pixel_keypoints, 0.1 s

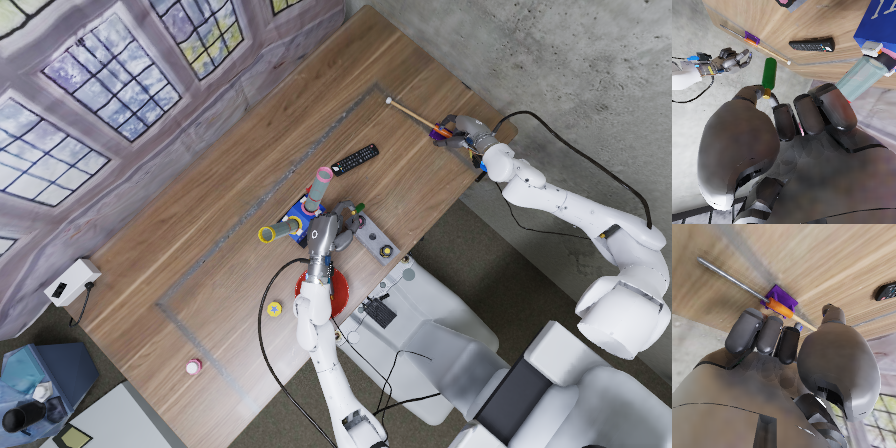R 332 -279 1107, -45 10 89, -37 88 -29, 44, tips -52 -134 237, -48 -189 237, -17 -140 135, 2 -140 134, 18 -144 125. L 54 -34 949, 67 -44 60, -53 -84 -2, 8, tips -54 155 223, -54 173 223, -28 144 137, -6 147 132, 11 152 128. Camera 1123, 0 -17 -98

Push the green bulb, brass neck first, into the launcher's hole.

R630356497600364495596392489t500500500i500500500r500500500 L486512508516475500519484500t500500500i500500500l500500500
